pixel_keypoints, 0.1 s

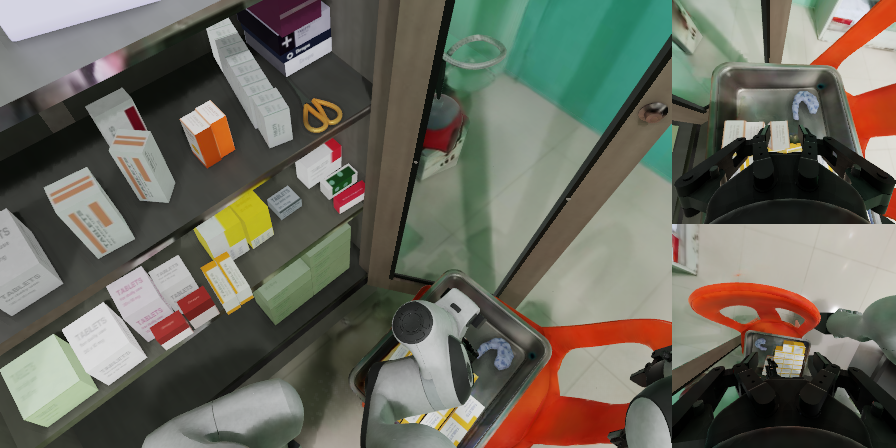R 394 250 659, -1 50 87, -57 71 -42, 85. L 267 254 1069, 44 29 85, 64 57 -52, 44. Camera 1164, 0 -50 -87

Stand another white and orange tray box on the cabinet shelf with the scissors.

R845749500802727500777827500 L617677499635691509615663500
